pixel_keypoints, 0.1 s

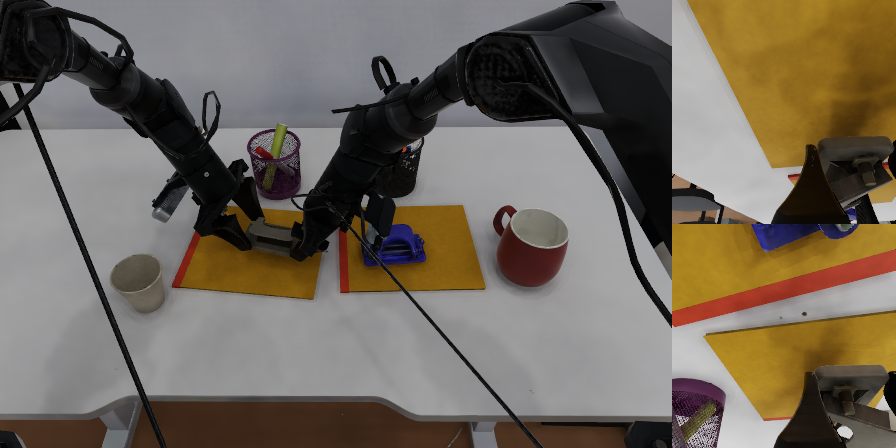R -46 24 749, -41 56 72, -26 68 -68, 50. L -132 8 764, 45 69 56, 22 -70 68, 50. Camera 603, -1 -70 -71

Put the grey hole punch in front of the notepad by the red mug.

R520448470489515455484536492 L383419469434499455427520490
